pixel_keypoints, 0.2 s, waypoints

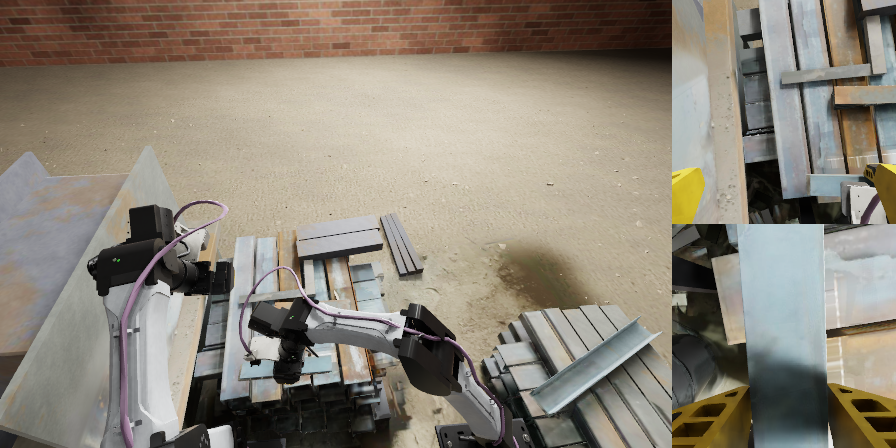R -125 354 762, -24 72 66, -3 -68 73, 40. L -283 119 643, -3 26 96, 100 -3 4, 94. Camera 858, -1 -70 -71

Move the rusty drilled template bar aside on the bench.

R439681461429713494431701455 L339575500
